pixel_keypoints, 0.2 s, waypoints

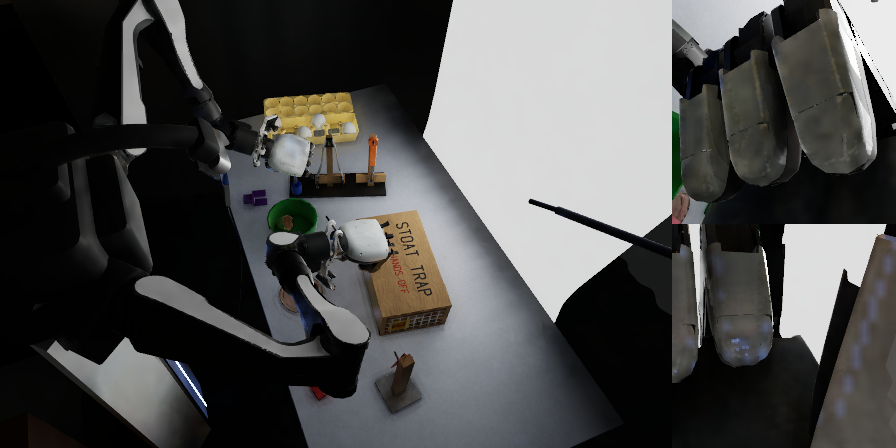R 53 62 1098, 3 -7 100, -98 19 4, 47, tips 33 108 70, 35 35 77, 22 72 5, 35 72 -11, 51 70 -24. L -106 -142 1266, 0 60 80, 97 18 -13, 11, tips 38 -89 69, 36 -51 70, 19 -71 12, 34 -70 -2, 41 -78 -26. Camera 1023, 0 -60 -80

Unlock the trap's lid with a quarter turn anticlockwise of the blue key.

R525554500538538500510546500t500501500i500499500 L455369505463421505455419504t500500500i500500500
